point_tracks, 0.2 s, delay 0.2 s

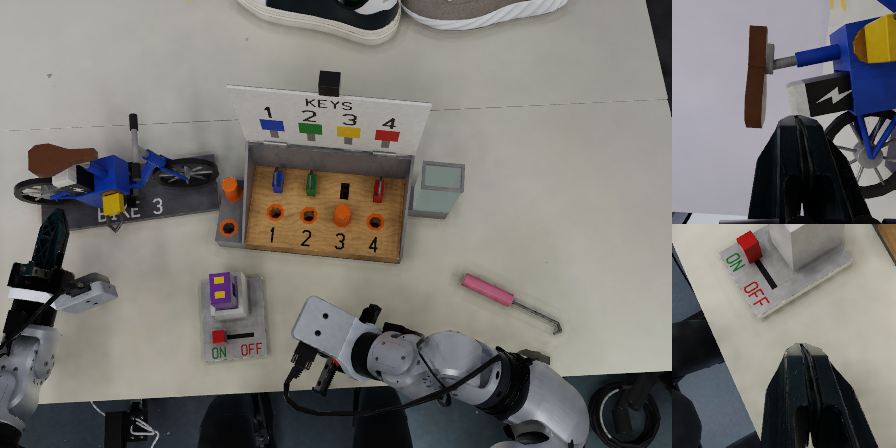R -33 142 754, -66 -3 75, 41 -86 32, 0. L -338 -8 738, 14 -96 23, 5 24 97, 0. Camera 835, 0 -27 -96
0: (377.9, 356.6, 0.663)
1: (306.1, 345.2, 0.751)
2: (312.9, 330.5, 0.757)
10: (33.1, 316.1, 0.710)
11: (62.3, 219.8, 0.748)
12: (54.1, 215.7, 0.728)

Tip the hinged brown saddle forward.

0: (328.7, 371.4, 0.669)
1: (263.0, 360.1, 0.756)
2: (269.7, 345.2, 0.762)
10: (21.6, 289.1, 0.705)
11: (49.9, 193.8, 0.745)
12: (42.3, 188.8, 0.725)
